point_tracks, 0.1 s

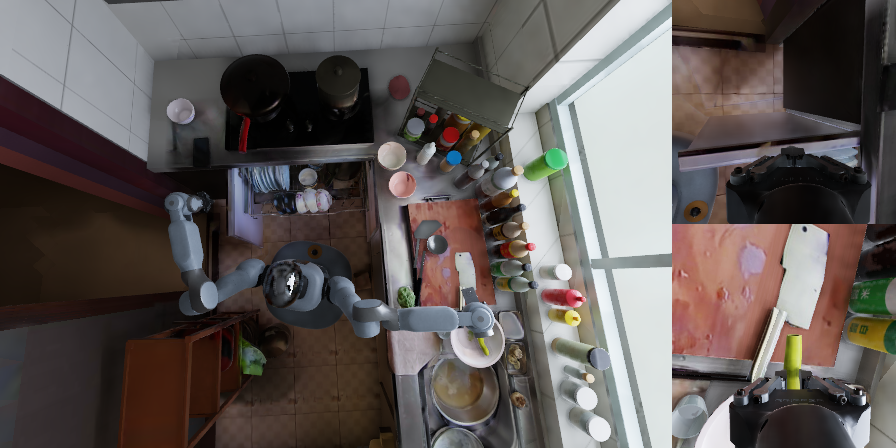R 570 340 1191, 39 14 91, 88 -34 -32, 15. L -583 -107 1360, 0 -13 99, -5 -99 -13, 0. Camera 1366, -1 -18 -98
0: (475.3, 309.9, 1.082)
1: (469.4, 307.3, 1.197)
2: (478.2, 305.2, 1.185)
10: (200.9, 202.8, 1.241)
11: (212.4, 199.3, 1.359)
12: (212.9, 203.5, 1.362)

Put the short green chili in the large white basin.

0: (475.0, 329.1, 1.072)
1: (469.6, 324.4, 1.186)
2: (477.1, 323.0, 1.177)
10: (200.9, 202.8, 1.241)
11: (212.4, 199.3, 1.359)
12: (212.8, 203.5, 1.362)
